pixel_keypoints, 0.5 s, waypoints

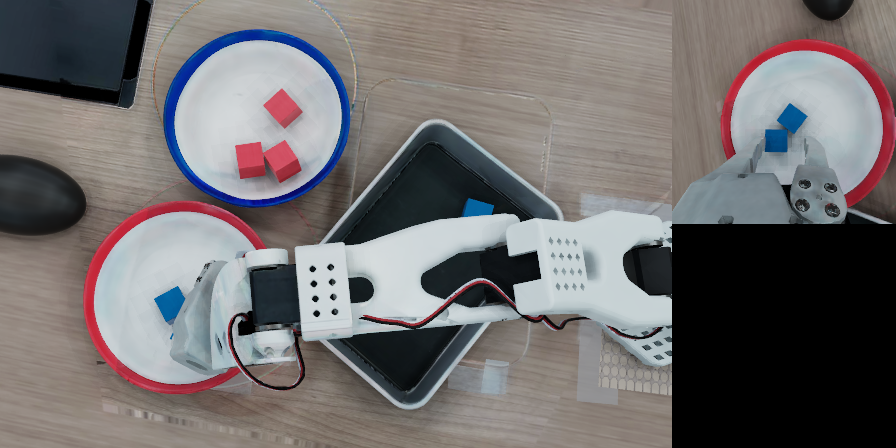R -103 67 622, -44 21 87, 38 -84 39, 29. Camera 666, 0 -20 -98

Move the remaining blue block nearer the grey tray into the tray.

R424629535351700530378619527
